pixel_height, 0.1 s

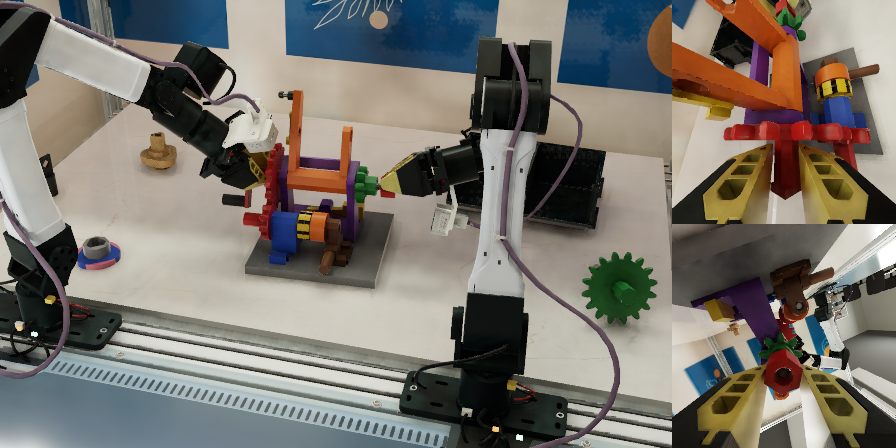R 79 632 1158, -97 26 -1, -8 -36 -93, 29. L -112 635 1191, 72 68 15, -18 39 -90, 22. Camera 756, 0 52 85, 100 0 0

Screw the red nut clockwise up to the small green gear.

R388182122491504505471 L264173121500500500478
